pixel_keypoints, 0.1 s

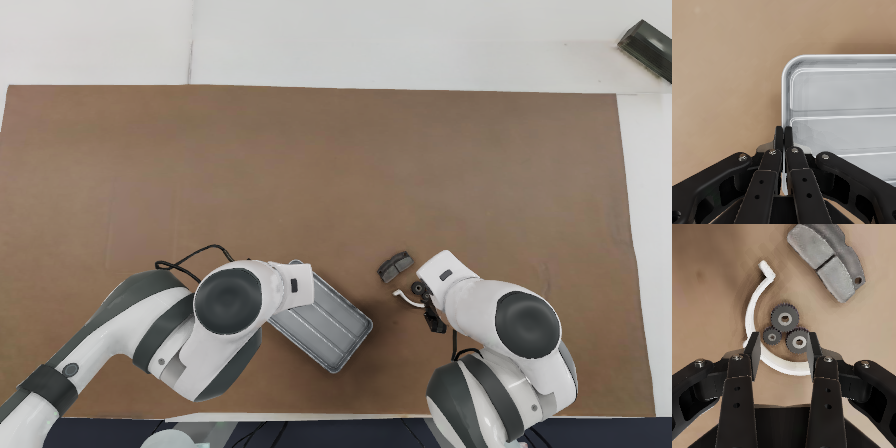R 200 148 680, -3 11 99, 14 -98 12, 40. L -134 125 670, -6 13 99, 77 64 -3, 4. Camera 764, 2 -13 -99

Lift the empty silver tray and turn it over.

R611607501588617500591580501 L405605424419593440411584436
